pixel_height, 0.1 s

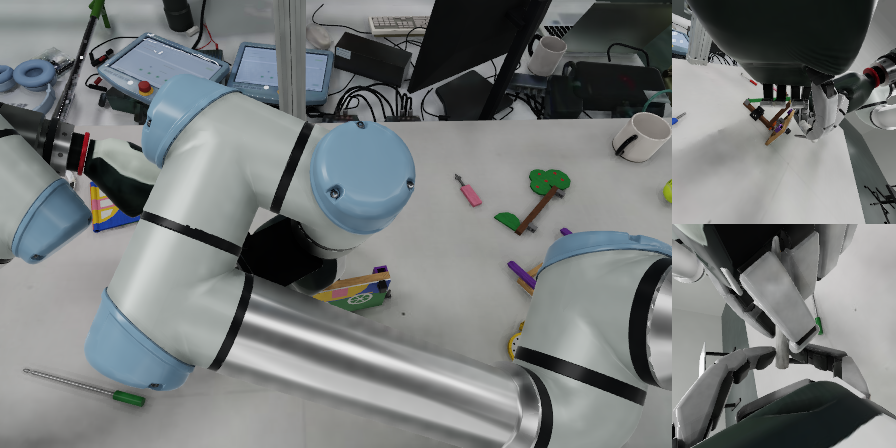R -148 560 246, -83 44 -33, 24 83 50, 13, tips 23 112 201, 29 139 202, 11 102 144, -14 105 142, -31 108 141. L -155 553 257, 30 66 -69, 77 27 58, 24, tips -29 101 210, -31 139 211, -15 98 148, 10 103 143, 26 109 141. Camera 804, 4 85 52, 100 -4 0

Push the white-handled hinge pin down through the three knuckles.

R211282244500500500487t500500500i500500500 L206275249500500500496t500500500i500500500r500500500l500500500
